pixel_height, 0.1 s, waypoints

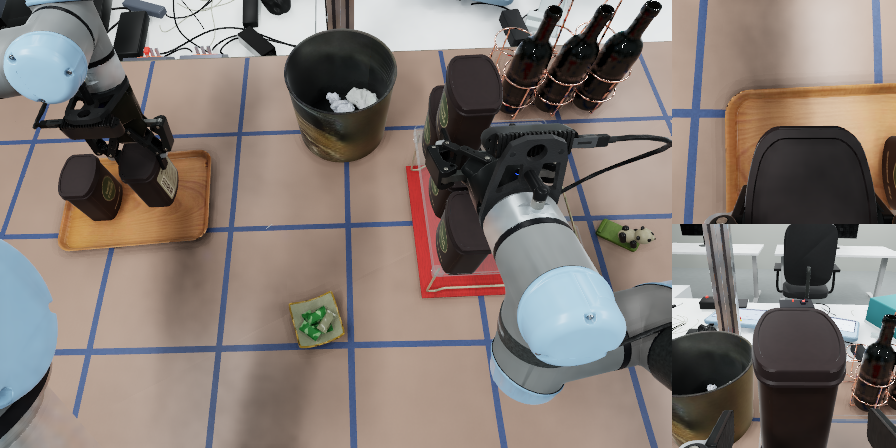R 172 480 358, -3 38 92, 100 -1 4, 88. L -379 665 434, 1 97 -26, -100 0 -4, 71. Camera 804, -3 91 42, 100 4 0

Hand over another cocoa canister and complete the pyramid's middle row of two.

R478136328500501500499 L144166140500500500461
